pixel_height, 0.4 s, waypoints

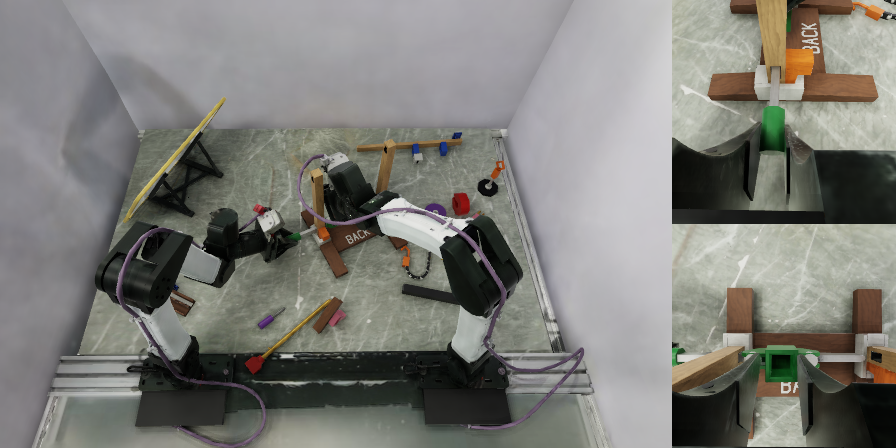R 17 862 561, -32 69 65, 88 -3 47, 35. L -100 904 497, 86 25 44, 45 0 -89, 20. Camera 963, 1 86 51, 100 -1 0

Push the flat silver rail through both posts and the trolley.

R338209101500500500499 L296236063503501499480
